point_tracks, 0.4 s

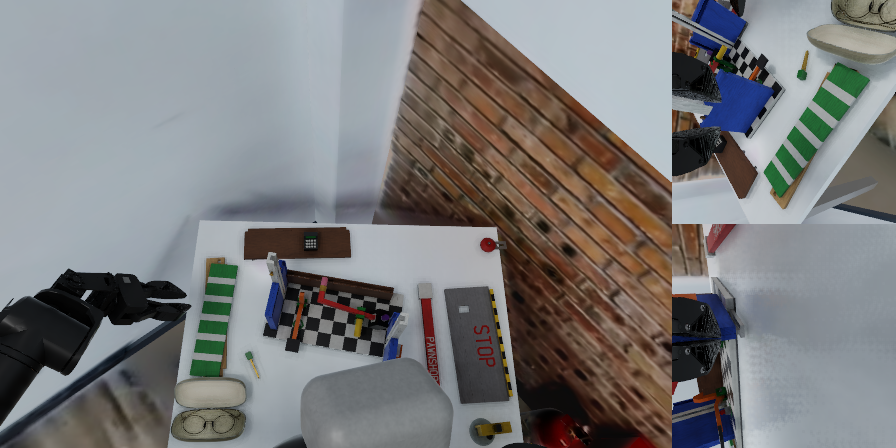R 113 376 1157, -32 -53 78, -95 19 -26, 0. L -318 161 1042, 55 16 82, -50 -72 47, 24. Camera 1248, 2 -41 -91
0: (407.3, 430.8, 1.063)
1: (388.9, 385.2, 1.160)
2: (381.0, 387.6, 1.154)
10: (132.9, 299.4, 0.944)
11: (180.1, 293.0, 1.053)
12: (187.6, 309.8, 1.032)

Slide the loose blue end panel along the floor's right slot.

0: (408.1, 426.0, 1.066)
1: (389.6, 380.7, 1.163)
2: (381.7, 383.1, 1.157)
10: (132.9, 299.5, 0.944)
11: (180.0, 292.9, 1.053)
12: (187.6, 310.1, 1.032)
